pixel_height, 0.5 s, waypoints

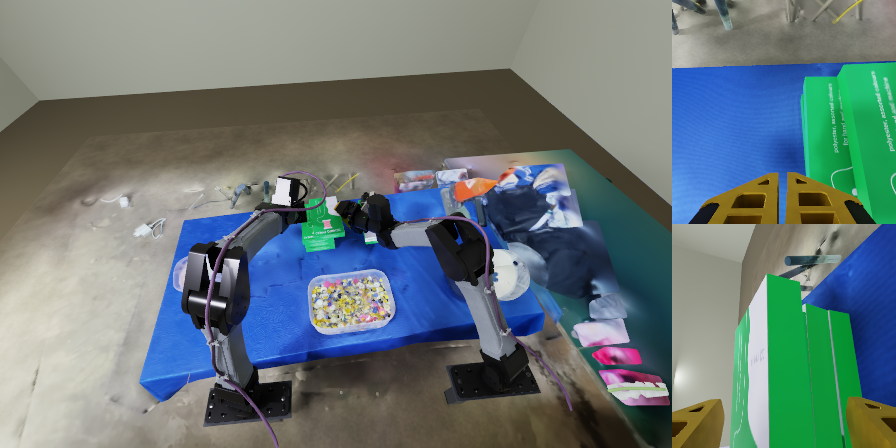R -4 729 641, -73 31 61, 41 91 4, 57. L -166 668 596, -8 71 70, 99 0 11, 0. Camera 815, -2 78 63, 100 3 0

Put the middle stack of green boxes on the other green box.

R336218084496495518495 L292213144498501500500
